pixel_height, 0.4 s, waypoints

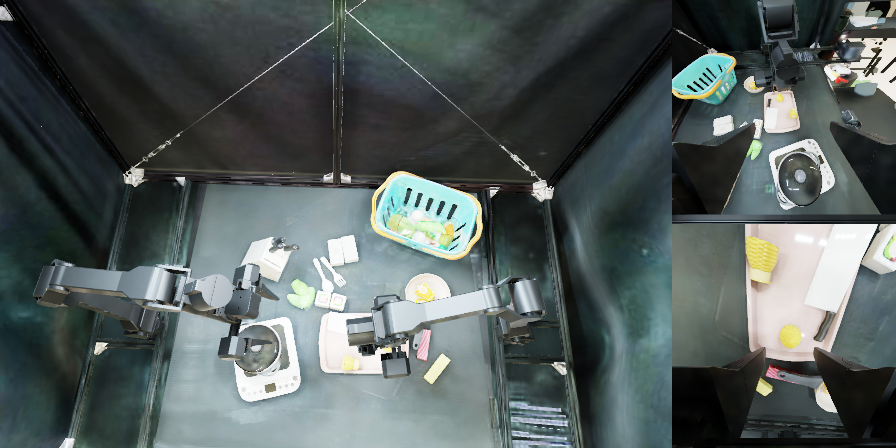R 133 1244 224, 4 100 0, -9 0 100, 56. L -133 1032 229, 76 64 -10, -12 -1 -99, 86. Camera 1322, 0 92 39, 100 0 0

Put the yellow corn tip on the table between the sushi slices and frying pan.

R389342066500498500501 L270320290500500500500
